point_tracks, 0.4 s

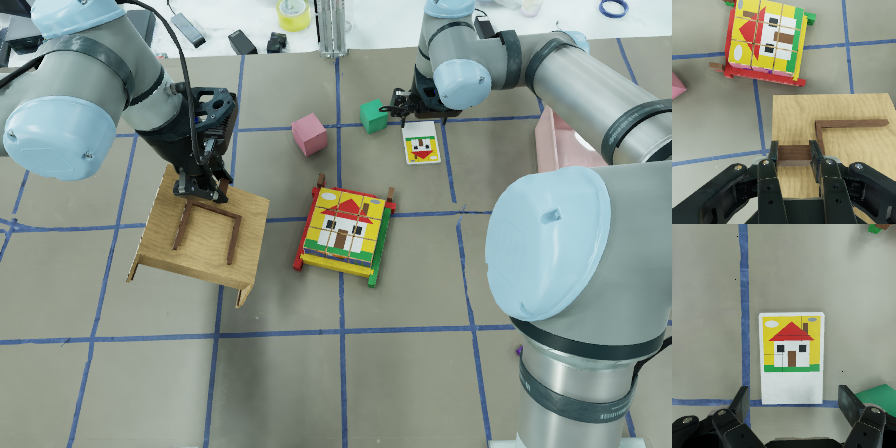R 191 -222 920, 5 41 91, -100 7 2, 87. L -182 -58 662, 24 49 84, -8 87 -49, 33. Camera 801, -4 -41 -91
0: (431.2, 85.1, 0.811)
1: (446.6, 121.8, 0.919)
2: (398.2, 125.3, 0.921)
10: (180.4, 137.5, 0.561)
11: (218.3, 201.7, 0.649)
12: (225.5, 174.2, 0.675)

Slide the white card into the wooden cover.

0: (431.3, 85.0, 0.810)
1: (446.8, 121.8, 0.919)
2: (398.1, 125.2, 0.921)
10: (249.4, 214.8, 0.607)
11: (303.8, 253.9, 0.679)
12: (306.6, 242.8, 0.687)
